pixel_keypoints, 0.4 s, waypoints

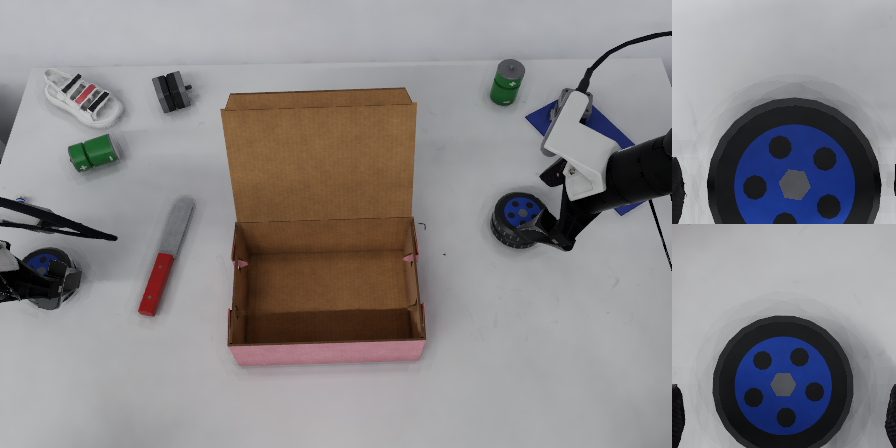R 252 -23 744, -41 20 89, 50 -76 40, 83. L -369 60 742, 16 0 99, 97 20 -15, 88. Camera 706, -2 -49 -87

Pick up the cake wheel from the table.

R782434501686523499717425502 L143590524251594519172562520
